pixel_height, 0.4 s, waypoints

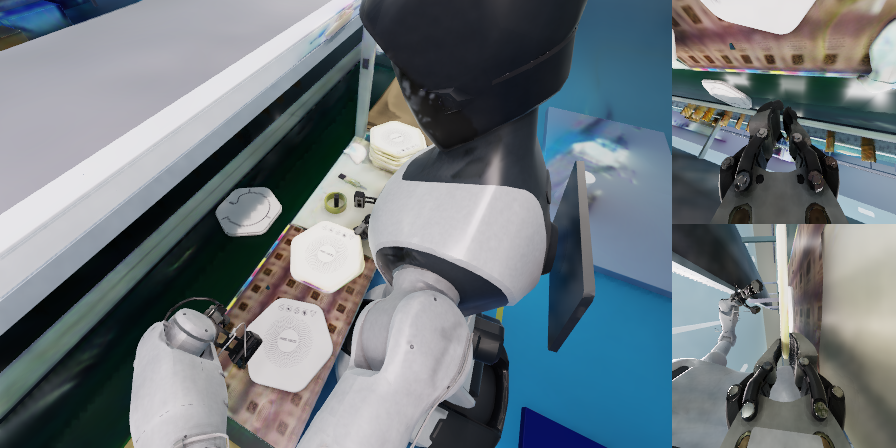R 72 780 520, -81 10 -58, 8 99 6, 10. L -302 693 202, -17 89 42, -58 26 -77, 0. Camera 845, 0 81 58, 100 0 0

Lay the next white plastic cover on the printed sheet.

R356237044506500491496 L216320152500500500500
